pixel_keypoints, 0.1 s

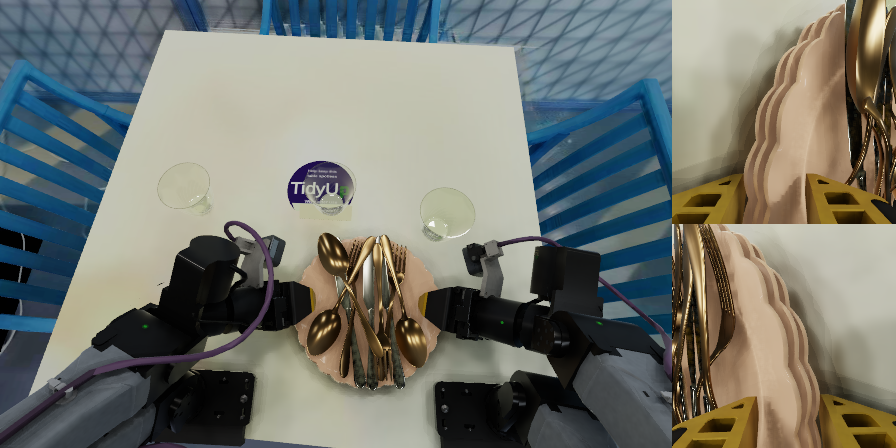R 147 122 535, -66 -4 75, 73 21 66, 27. L -52 117 544, 72 2 70, 69 -18 -70, 27. Camera 574, -2 -37 -93

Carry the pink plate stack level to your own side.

R674649513584617507606623520 L397628497478610494455611508
